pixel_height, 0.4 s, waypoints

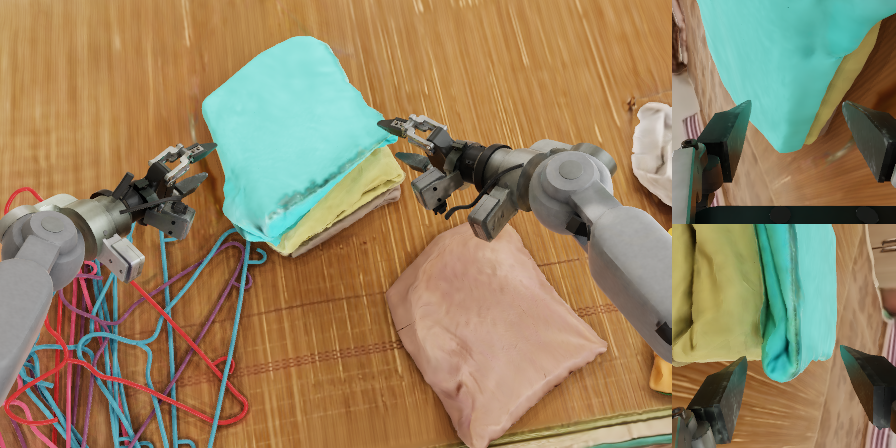R 81 1020 509, -66 55 51, -44 -83 33, 65. L -192 1064 496, 57 50 65, -34 86 -38, 62. Camera 1158, 0 94 35, 100 0 0

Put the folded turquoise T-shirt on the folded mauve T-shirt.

R372131127500499502482 L226150085500500499482
